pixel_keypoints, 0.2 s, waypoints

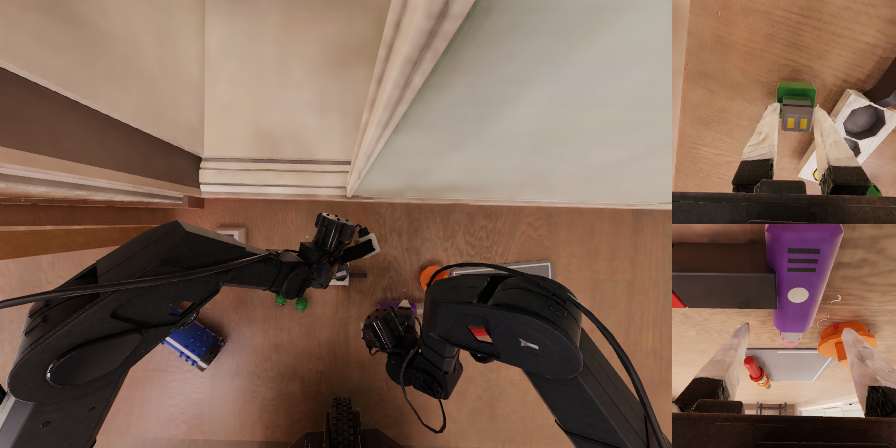R 192 255 545, 37 -6 93, -7 -100 -4, 75. L 10 64 534, 22 -11 97, 31 95 3, 25. Camera 605, 0 3 -100

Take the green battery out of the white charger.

R567680502571667502569612502 L493556505505542503503531504
